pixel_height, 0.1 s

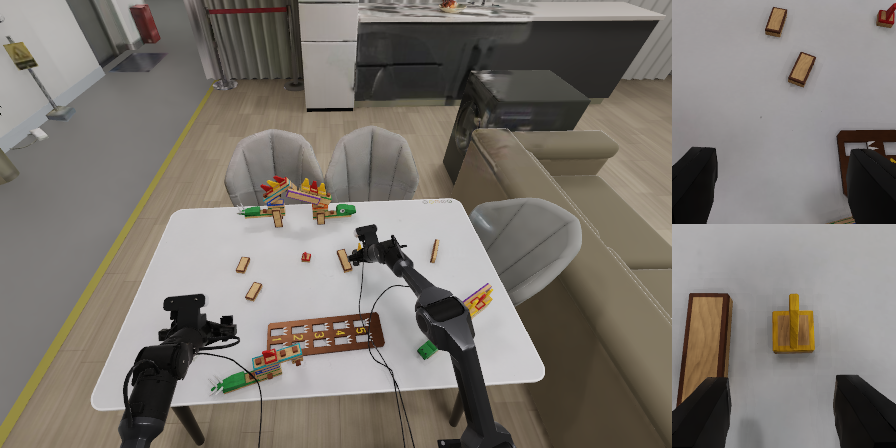R 99 851 657, -21 81 54, 95 4 31, 53. L -294 675 323, -6 74 67, 100 1 7, 69. Camera 907, 0 72 69, 100 0 0

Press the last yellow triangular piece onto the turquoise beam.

R363245080518500501499 L210322233500500500501
